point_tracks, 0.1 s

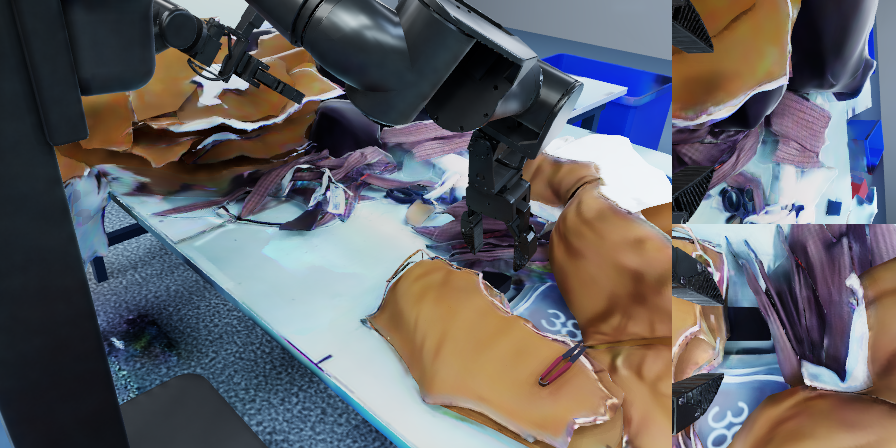R 269 53 995, 17 74 65, 73 34 -59, 69. L -96 -297 1377, 69 29 67, 53 44 -73, 105. Camera 657, 0 -86 -51
0: (497.8, 200.3, 0.918)
1: (474.4, 245.9, 1.022)
2: (522.0, 265.9, 0.969)
10: (253.6, 71.2, 1.297)
11: (307.6, 103.0, 1.331)
12: (281.7, 87.7, 1.423)

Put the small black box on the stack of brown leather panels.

0: (496.6, 197.4, 0.931)
1: (473.5, 242.5, 1.035)
2: (520.8, 262.3, 0.982)
